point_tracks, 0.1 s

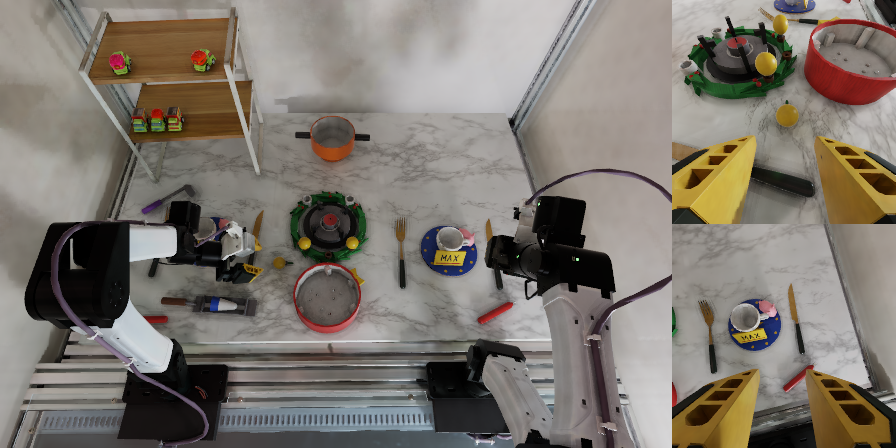R 338 61 736, 12 1 99, 98 18 -12, 42. L -183 82 879, 83 16 53, 15 86 -50, 53. Camera 850, 1 -50 -86
0: (533.6, 260.7, 0.617)
1: (492.6, 252.4, 0.740)
2: (525.3, 258.4, 0.733)
10: (205.6, 253.2, 0.815)
11: (258.6, 273.6, 0.861)
12: (257.0, 245.6, 0.897)

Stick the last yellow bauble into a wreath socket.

0: (537.5, 262.2, 0.608)
1: (495.1, 250.5, 0.731)
2: (528.5, 257.3, 0.724)
